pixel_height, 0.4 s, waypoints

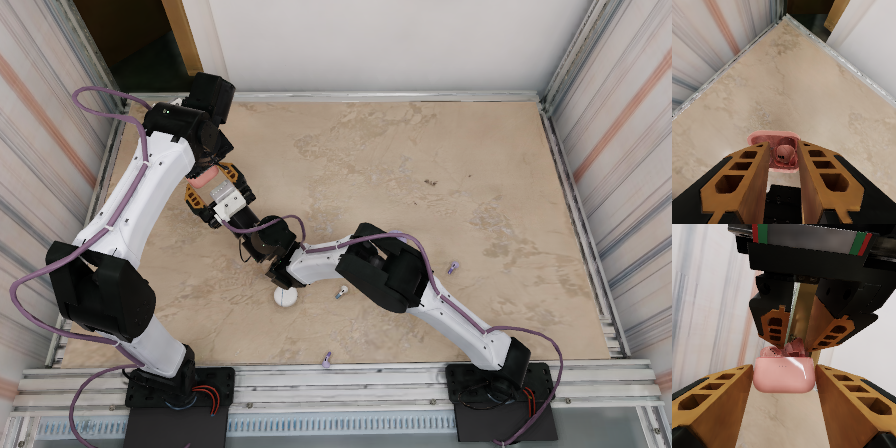R -247 742 525, -64 -38 67, 76 -21 61, 60. L -258 708 548, -31 83 47, 74 -9 66, 22. Camera 950, 0 87 50, 100 -1 0

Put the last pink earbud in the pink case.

R206178208499500500458 L200157238500498501496
